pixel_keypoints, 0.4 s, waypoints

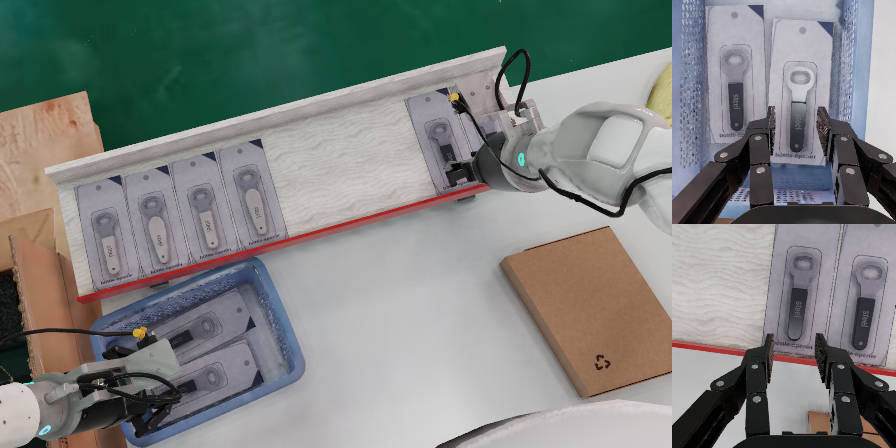R 179 -84 1097, -16 -5 99, 91 -38 13, 34. L -227 219 1090, 37 7 93, 45 86 -24, 34. Camera 1201, 0 -28 -96

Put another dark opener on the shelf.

R658407500609422500646399500 L299758560356773553342718553
